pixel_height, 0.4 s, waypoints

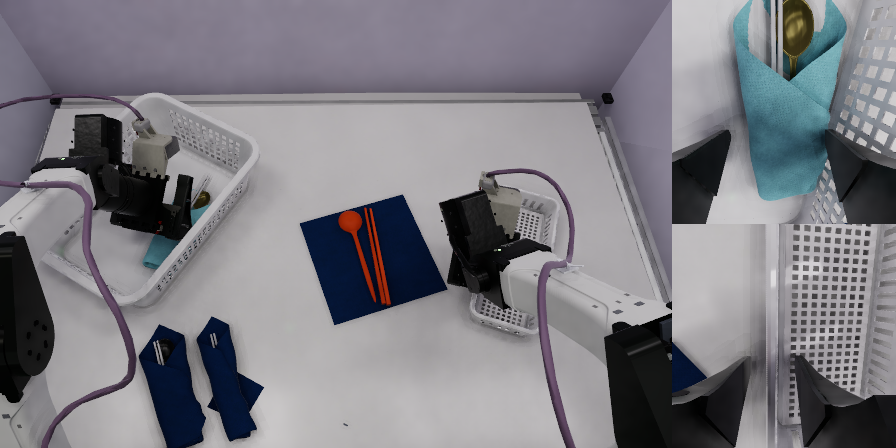R 243 781 363, 30 78 55, 94 -14 -31, 35. L -282 779 444, 31 87 39, 93 -19 -30, 82. Camera 813, 1 87 50, 100 -1 0

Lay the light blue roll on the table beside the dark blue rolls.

R480270032500500500501 L169227029499498502501
